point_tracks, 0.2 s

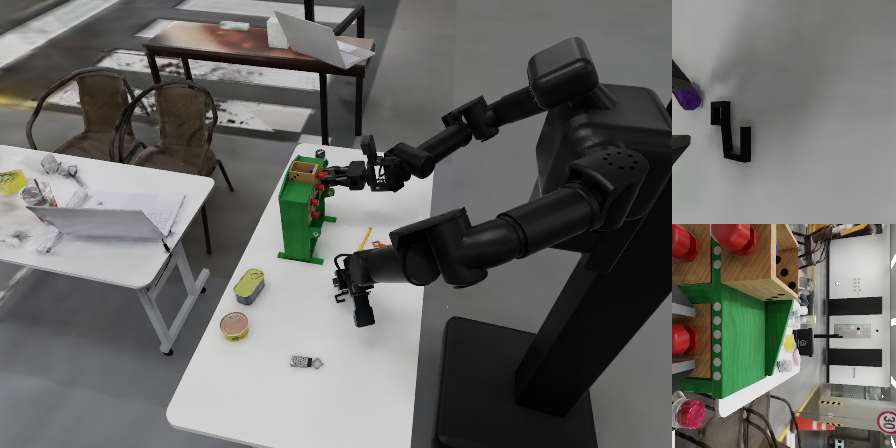R -30 -147 1354, -96 -1 29, 22 -67 71, 30. L 26 166 1274, -15 22 97, -97 17 -19, 32. Camera 1042, 0 -73 -69
0: (364.2, 175.3, 1.320)
1: (324.1, 181.1, 1.336)
2: (328.0, 171.4, 1.372)
10: (352.7, 277.2, 1.158)
11: (336.3, 283.1, 1.269)
12: (353.7, 279.6, 1.279)

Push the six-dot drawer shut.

0: (372.7, 176.0, 1.314)
1: (332.3, 181.6, 1.330)
2: (336.0, 171.8, 1.366)
10: (352.3, 277.1, 1.158)
11: (336.4, 286.9, 1.267)
12: (352.8, 275.9, 1.281)
